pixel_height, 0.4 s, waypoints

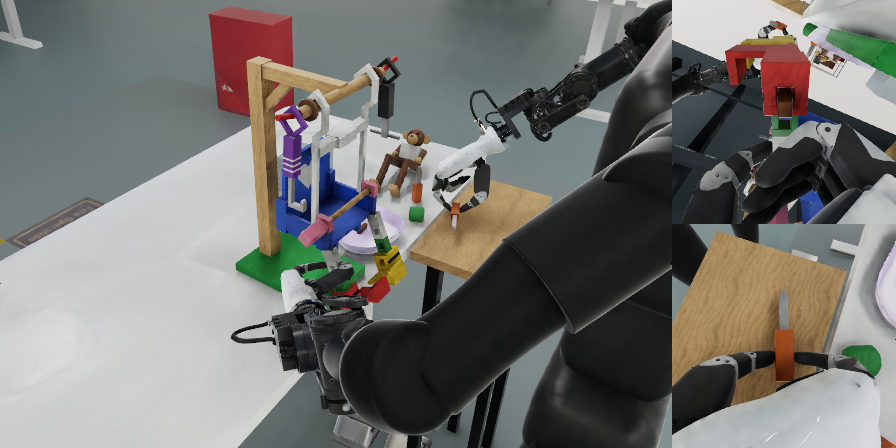R 241 647 1037, -10 86 -50, -98 2 21, 15, tips -3 112 202, -6 151 206, -16 119 142, -33 121 143, -50 129 144. L 5 578 769, 51 -15 85, -75 40 52, 20, tips 40 111 198, 44 155 201, 41 120 137, 59 123 134, 77 131 132. Camera 686, 1 55 84, 100 -1 0

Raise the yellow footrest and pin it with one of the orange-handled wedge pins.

R423227054485540475485i500500500r500500500 L335264107500500500480t500499500
